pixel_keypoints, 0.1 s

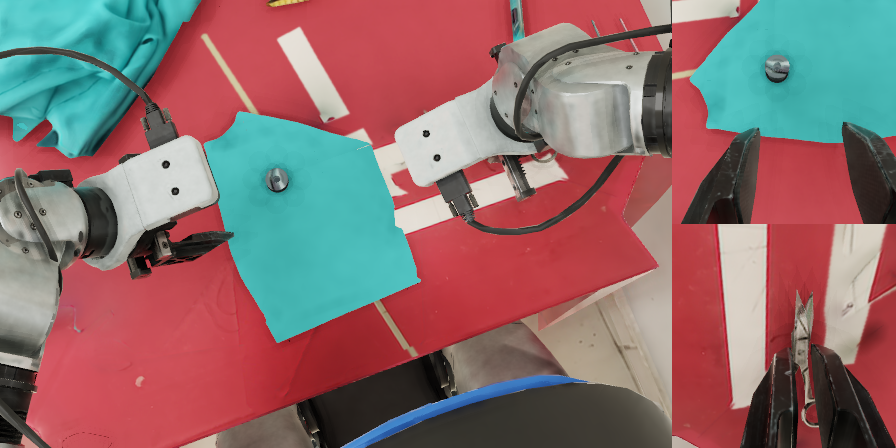R 130 -64 753, -5 19 98, -38 -91 15, 8. L -100 -11 709, 62 -8 78, 35 92 -18, 41. Camera 749, 0 -17 -99

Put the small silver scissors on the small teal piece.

R662335459633425466622388465 L158577452322605455286467458
